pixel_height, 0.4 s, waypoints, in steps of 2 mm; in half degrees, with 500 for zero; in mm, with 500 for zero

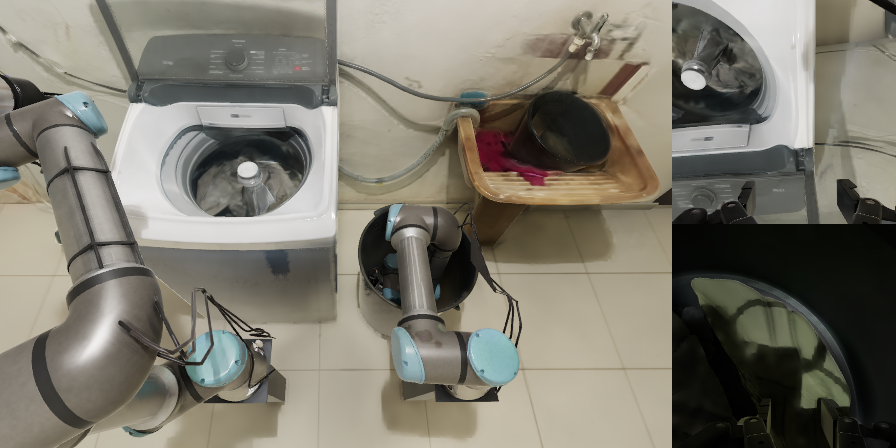R 214 1609 544, -10 99 -7, -86 -5 51, 44. L -563 539 602, 7 71 70, -99 0 10, 69. Camera 1681, 1 87 49, 100 -1 0

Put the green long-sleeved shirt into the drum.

R378291037500500500460 L075104571500500500501
